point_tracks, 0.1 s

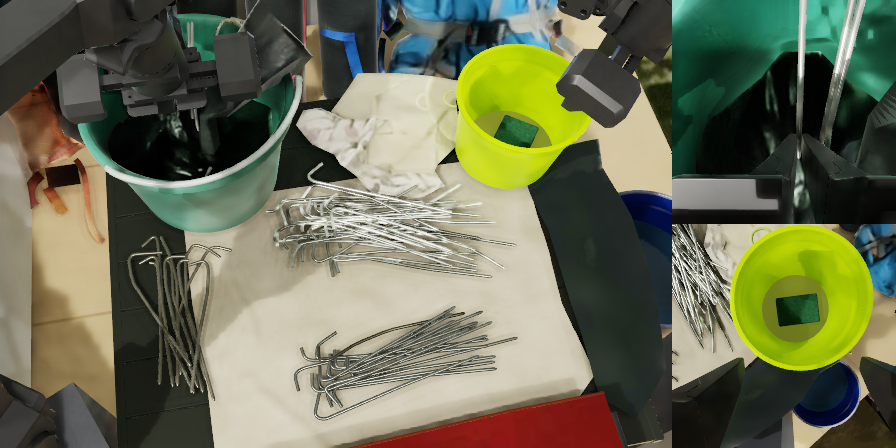R 250 -146 721, -22 31 92, 56 -74 38, 76. L -169 -125 770, -3 19 98, 99 -15 6, 3. Camera 768, 0 -46 -89
0: (668.3, 3.2, 0.610)
1: (569.0, 108.2, 0.703)
2: (610.8, 43.9, 0.739)
10: (150.3, 57.3, 0.653)
11: (185.4, 103.1, 0.771)
12: (163.9, 106.1, 0.770)

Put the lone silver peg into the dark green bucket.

0: (668.3, 3.2, 0.610)
1: (568.9, 108.2, 0.703)
2: (610.8, 43.7, 0.739)
10: (150.5, 57.4, 0.653)
11: (191.3, 102.6, 0.772)
12: (158.0, 107.2, 0.770)
